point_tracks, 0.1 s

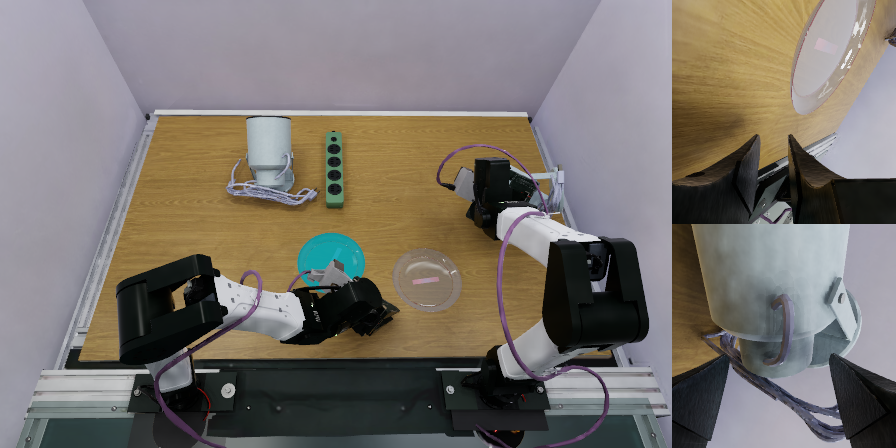R 417 -47 902, 56 -22 80, 30 -85 -44, 82. L 112 184 849, 56 -5 82, 51 -76 -40, 22. Camera 854, 1 -53 -85
0: (510.8, 213.5, 0.806)
1: (511.0, 222.3, 0.924)
2: (533.9, 182.8, 0.880)
10: (359.7, 326.4, 0.750)
11: (394.6, 304.7, 0.840)
12: (383.4, 318.0, 0.857)

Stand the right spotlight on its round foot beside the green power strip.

0: (510.8, 213.5, 0.806)
1: (510.9, 222.3, 0.924)
2: (533.9, 182.7, 0.879)
10: (360.4, 324.1, 0.747)
11: (395.6, 301.6, 0.837)
12: (384.7, 315.1, 0.854)
